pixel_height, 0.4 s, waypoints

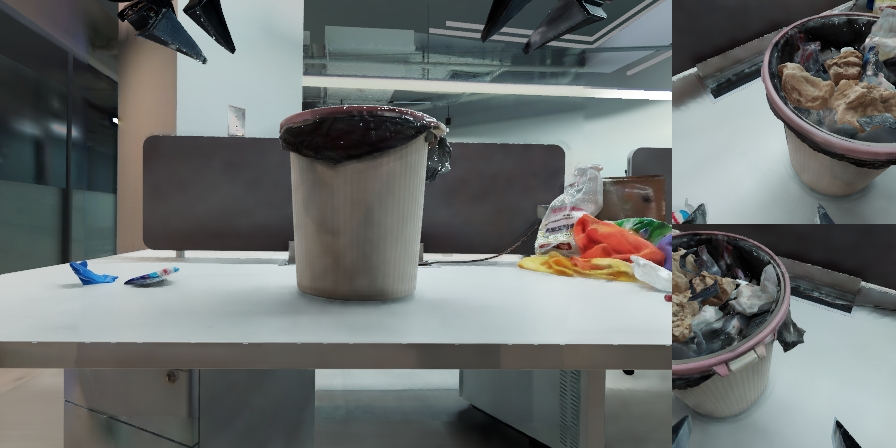R 210 -226 440, -34 48 81, 92 0 39, 68. L -167 -223 476, 47 49 74, 85 -1 -53, 53. Camera 112, 0 1 100, 100 -2 0

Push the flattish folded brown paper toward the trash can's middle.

R511038338500500500499 L213049336500501500501
